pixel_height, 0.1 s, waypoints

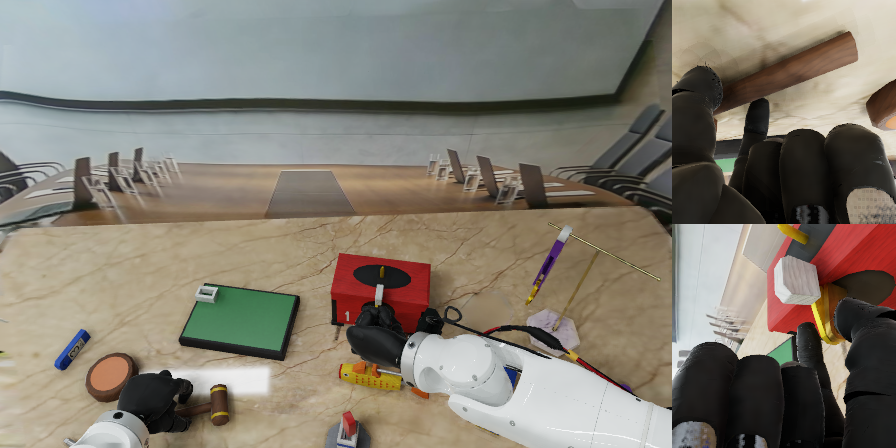R 61 702 463, 14 64 76, 98 -1 -18, 23, tips 8 -130 187, 11 -162 187, -3 -130 114, 11 -124 105, 25 -126 96. L -277 798 334, 39 92 9, -28 3 96, 30, tips -17 136 202, -15 166 189, -25 138 99, -4 131 97, 12 130 94. Camera 810, -1 71 70, 100 2 0

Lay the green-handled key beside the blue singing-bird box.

R376316110500500500505i500499501 L185412010500500500506t499499500i499501500
